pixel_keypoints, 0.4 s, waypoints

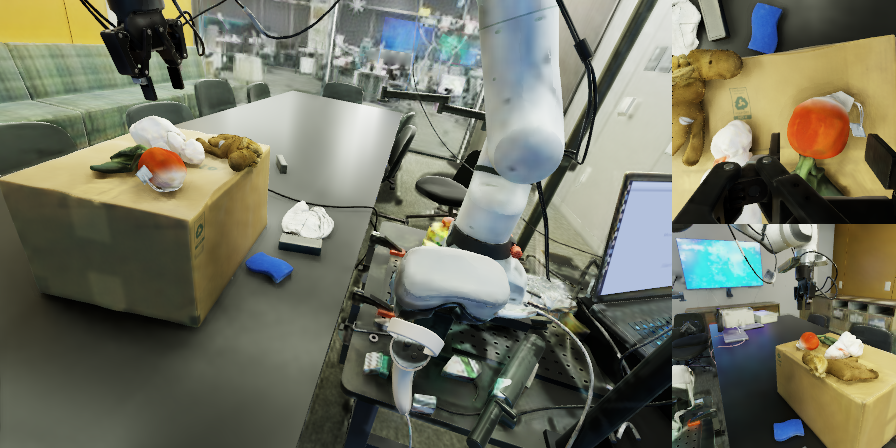R -292 -228 556, 0 79 62, -30 59 -75, 64. Camera 566, 15 -86 -49

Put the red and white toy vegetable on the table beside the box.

R289244565329345548298367556
